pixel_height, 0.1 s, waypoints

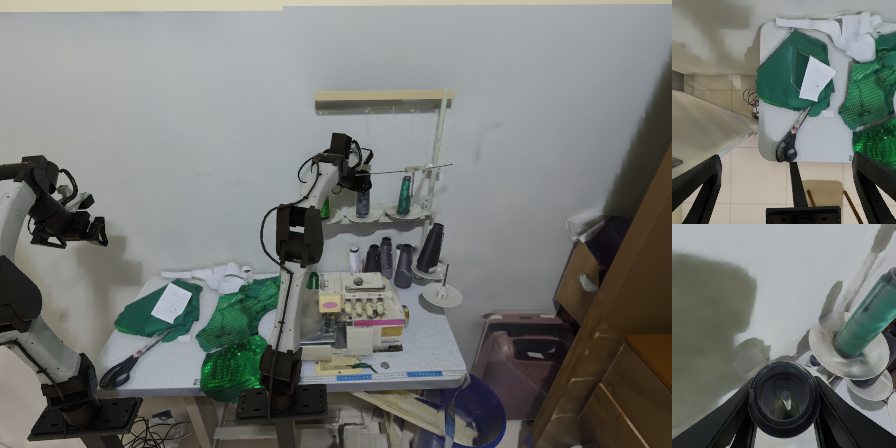R 86 477 1048, 51 54 67, 80 -1 -60, 40. L -634 490 736, -2 90 44, 100 -1 7, 98. Camera 886, 0 51 86, 100 1 0

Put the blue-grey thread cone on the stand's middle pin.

R364185408498500502494 L083243396
